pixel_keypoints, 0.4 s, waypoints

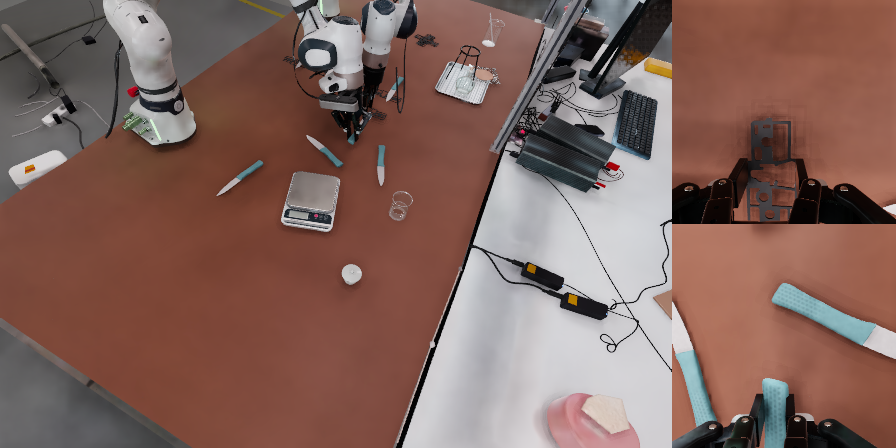R 56 -295 1211, 9 71 69, -90 -25 37, 21. L 115 -433 1348, -9 60 79, 44 -69 57, 44. Camera 848, 8 -59 -81

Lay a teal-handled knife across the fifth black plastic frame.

R516319501520370505514369499 L536283500532325491529330508
